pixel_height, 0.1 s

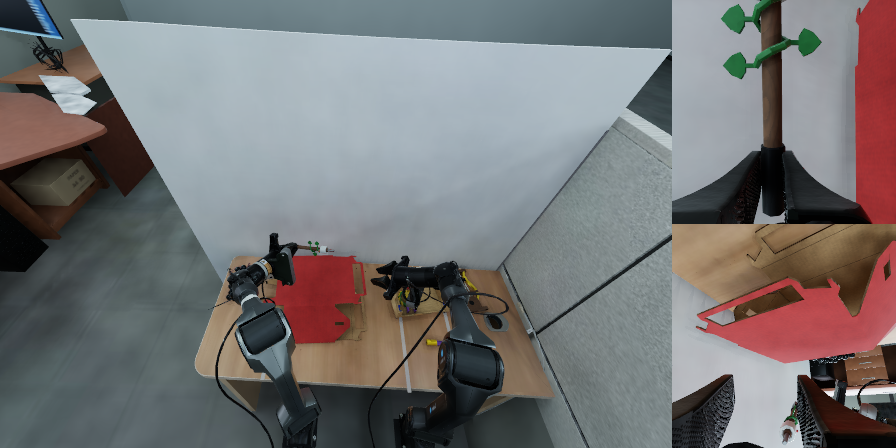R 154 735 475, -70 61 38, -49 -2 -87, 41. L -125 726 579, 52 27 81, 13 91 -39, 15. Camera 924, 2 72 69, 100 -3 0

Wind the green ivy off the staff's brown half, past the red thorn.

R366267209496501518501 L293248198500500500485
